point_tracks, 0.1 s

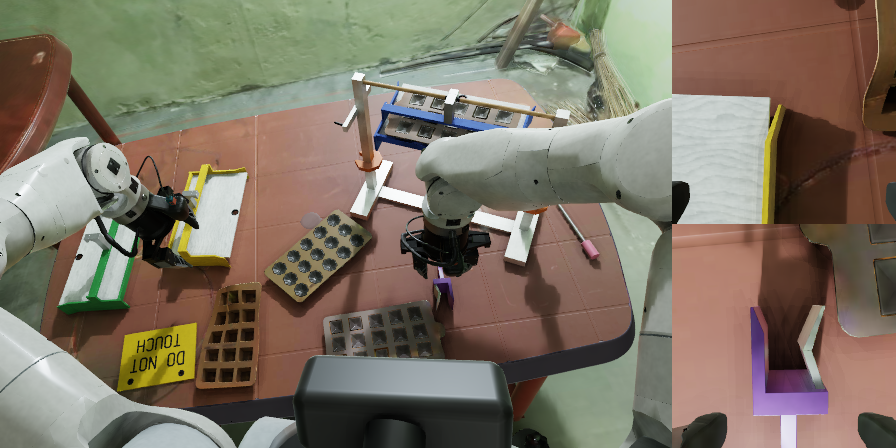R 196 83 862, 14 62 77, -99 9 11, 55. L -286 39 914, 37 48 80, -2 86 -50, 82. Camera 851, -14 -55 -82
0: (445.7, 228.8, 0.769)
1: (463.9, 267.6, 0.858)
2: (422.2, 270.8, 0.866)
10: (145.8, 213.6, 0.818)
11: (183.6, 268.0, 0.889)
12: (193.1, 221.5, 0.940)

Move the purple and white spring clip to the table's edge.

0: (445.4, 232.0, 0.776)
1: (463.9, 270.2, 0.864)
2: (421.8, 273.3, 0.872)
10: (145.8, 213.6, 0.818)
11: (183.6, 268.0, 0.888)
12: (193.1, 221.4, 0.940)
